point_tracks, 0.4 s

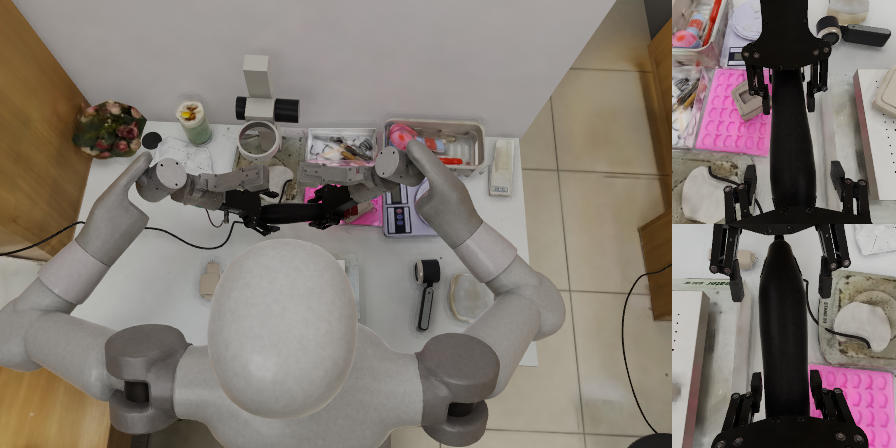R -44 -26 1161, -65 30 69, -7 -94 34, 45. L -136 -27 1139, 71 19 68, 7 94 -34, 71. Camera 1261, 1 -34 -94
0: (352.9, 192.7, 1.078)
1: (316.5, 225.9, 1.150)
2: (314.8, 198.0, 1.172)
10: (223.9, 198.7, 1.057)
11: (272.5, 231.4, 1.123)
12: (271.2, 191.8, 1.154)

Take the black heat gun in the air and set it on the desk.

0: (353.0, 192.7, 1.078)
1: (316.0, 216.1, 1.158)
2: (315.4, 207.5, 1.165)
10: (231.8, 199.6, 1.065)
11: (279.5, 232.1, 1.132)
12: (278.1, 192.7, 1.162)
